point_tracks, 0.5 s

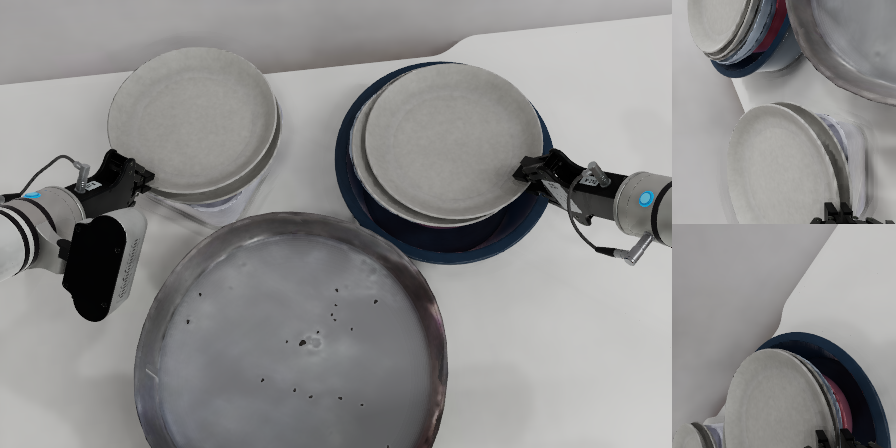R 200 -45 855, -47 -19 86, 63 60 48, 15. L -204 -46 881, 33 -29 90, -33 86 40, 5. Camera 939, 0 -33 -95
0: (621.1, 199.2, 0.751)
1: (522.6, 168.8, 0.846)
2: (540.2, 190.1, 0.863)
10: (72.3, 212.0, 0.773)
11: (139.3, 190.4, 0.886)
12: (144.7, 169.9, 0.876)

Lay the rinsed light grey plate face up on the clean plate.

0: (618.6, 199.0, 0.754)
1: (520.6, 168.6, 0.849)
2: (538.4, 190.0, 0.866)
10: (75.8, 216.2, 0.776)
11: (142.5, 192.1, 0.888)
12: (146.9, 175.5, 0.880)
